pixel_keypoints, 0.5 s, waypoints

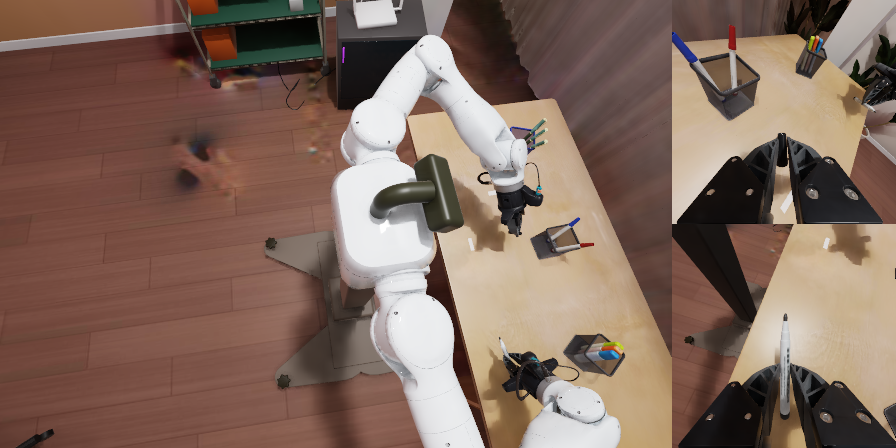R 481 374 912, -12 -11 99, 90 -43 6, 11. L 538 22 985, 38 82 44, -60 58 -56, 11. Camera 1060, 0 -33 -94

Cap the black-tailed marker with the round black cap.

R695671553663620523669617521 L660447487675508410680506400
